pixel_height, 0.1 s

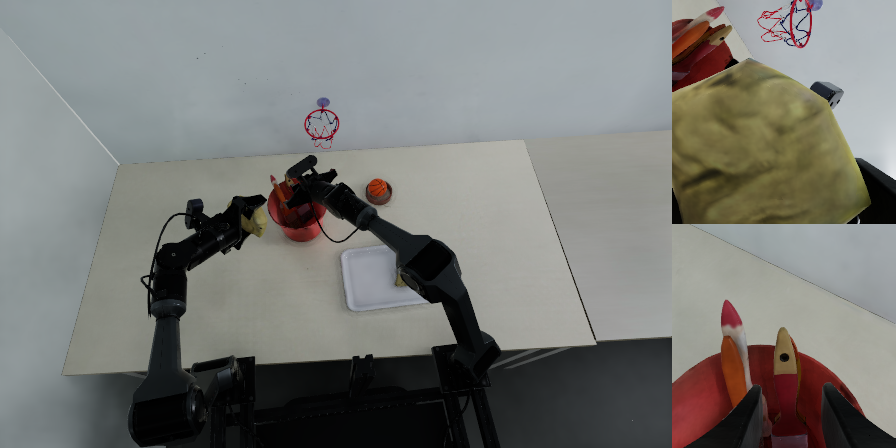R -116 884 595, -51 61 60, 76 0 64, 33. L -200 750 425, 53 44 72, 39 -89 24, 85. Camera 1071, -2 88 47, 100 2 0

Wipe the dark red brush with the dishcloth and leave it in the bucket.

R300184189500500500502 L254214321500500500485
